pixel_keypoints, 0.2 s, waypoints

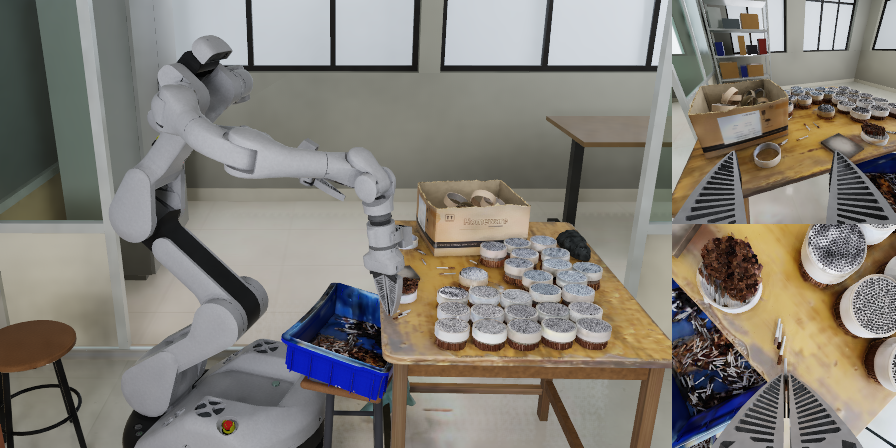R 141 217 1749, 14 93 33, 72 14 -68, 3. L 40 -106 2213, 88 46 -15, -33 34 -88, 119. Camera 843, 0 -94 -34

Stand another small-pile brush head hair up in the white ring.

R551546505556612498561612502
